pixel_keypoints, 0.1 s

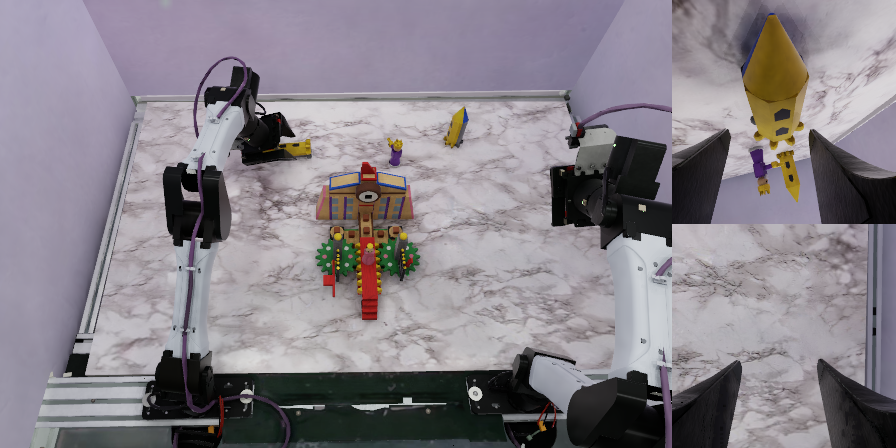R 419 -32 851, 11 -26 96, 99 -10 -14, 56. L -112 -182 1138, 32 24 92, -6 -96 27, 57. Camera 944, 0 -50 -87

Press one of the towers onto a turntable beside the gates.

R762499500710476500758469499 L434356513455363512456410512
